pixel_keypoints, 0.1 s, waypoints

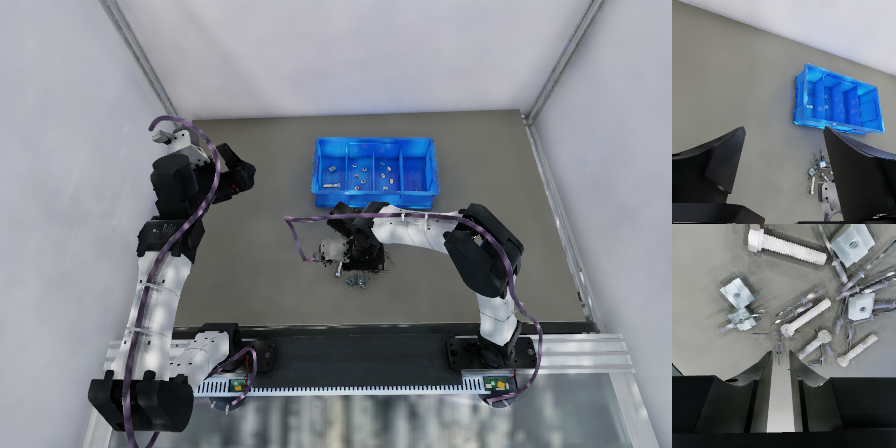R 98 111 987, -5 47 88, -3 -88 47, 17. L -224 -110 809, 15 -64 76, 90 -23 -37, 84. Camera 952, -4 -47 -88

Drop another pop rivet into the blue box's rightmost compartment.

R545538511539579507538555511 L375474500
